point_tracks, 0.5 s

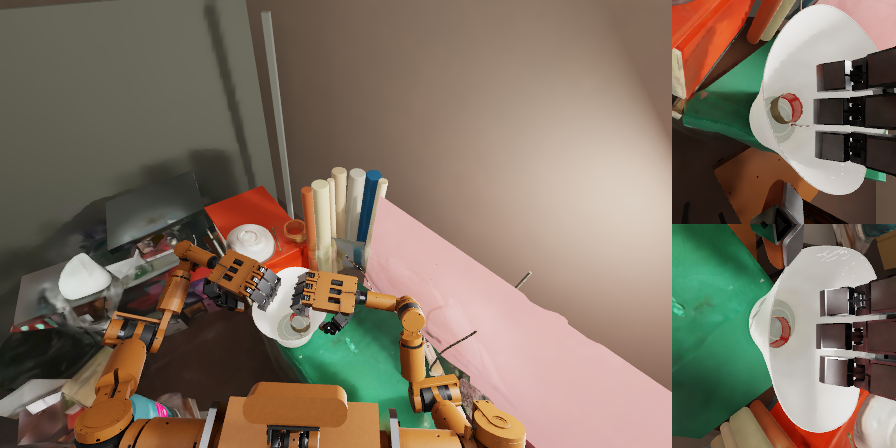R -64 315 1008, -2 69 72, 52 63 -58, 49, tips -132 -50 134, -149 -107 131, -125 -135 129, -102 -160 116. L -295 276 1043, -4 63 78, 94 -25 25, 47, tips -134 60 129, -141 113 128, -117 140 127, -92 164 116. Camera 1210, 3 -66 -75
0: (315.9, 300.2, 0.922)
1: (311.9, 310.2, 1.028)
2: (321.8, 326.9, 0.989)
3: (-0.132, -0.050, 0.134)
4: (-0.149, -0.107, 0.131)
5: (-0.125, -0.135, 0.129)
6: (-0.102, -0.160, 0.116)
10: (243.6, 287.9, 0.950)
11: (260.1, 300.9, 1.051)
12: (240.7, 306.9, 1.035)
13: (-0.134, 0.060, 0.129)
14: (-0.141, 0.113, 0.128)
15: (-0.117, 0.140, 0.127)
16: (-0.092, 0.164, 0.116)

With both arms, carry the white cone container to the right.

0: (316.8, 300.8, 0.921)
1: (312.5, 311.1, 1.028)
2: (322.3, 327.6, 0.988)
4: (-0.150, -0.108, 0.131)
10: (249.7, 285.4, 0.968)
11: (264.4, 299.1, 1.069)
12: (245.7, 305.6, 1.049)
13: (-0.134, 0.059, 0.129)
14: (-0.142, 0.114, 0.128)
15: (-0.117, 0.141, 0.127)
16: (-0.092, 0.165, 0.116)
